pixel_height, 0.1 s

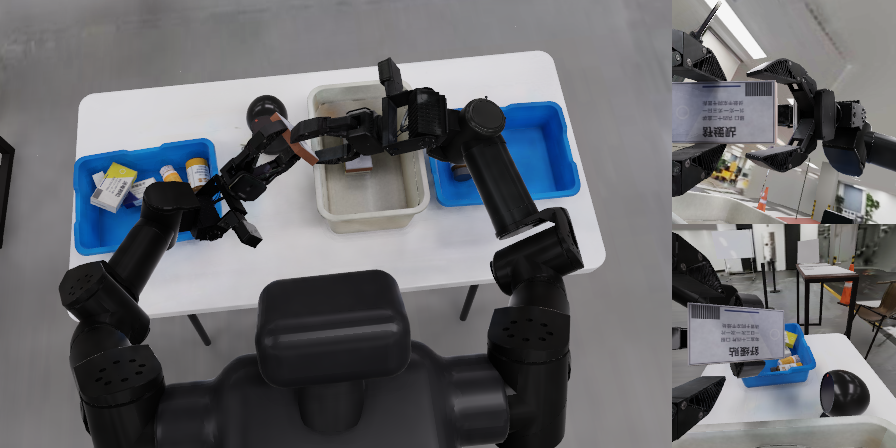R -80 1005 532, -89 47 2, 47 89 -1, 83. L -102 1014 567, 74 -40 54, 47 88 2, 61. Camera 1296, -2 94 35, 100 2 0

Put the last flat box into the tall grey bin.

R301148291500499500459 L292134282500500500459
